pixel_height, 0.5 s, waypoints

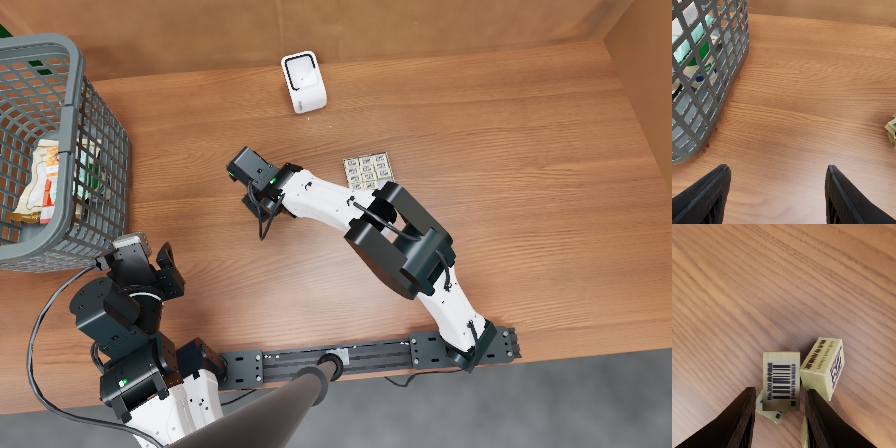R -174 788 328, -34 88 32, 70 1 72, 27. L -334 641 159, -24 50 83, 96 0 28, 51. Camera 824, -1 95 32, 100 1 0

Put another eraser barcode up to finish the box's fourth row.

R264197037500500500485 L152254183500500500501
